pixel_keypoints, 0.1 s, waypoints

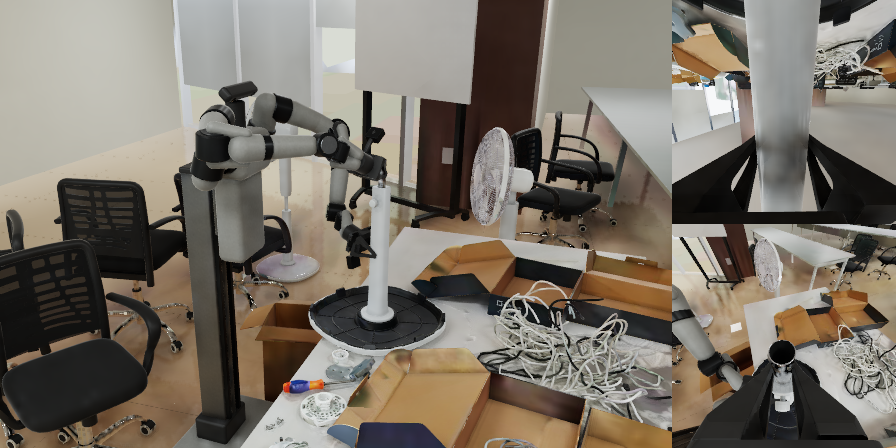R 131 -146 1771, 56 21 80, 77 24 -60, 21. L 132 87 1865, 68 46 -57, 71 -24 66, 52. Camera 968, 0 -94 -34

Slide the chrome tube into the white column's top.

R523412505542427501548429508 L515516501546543495538547510
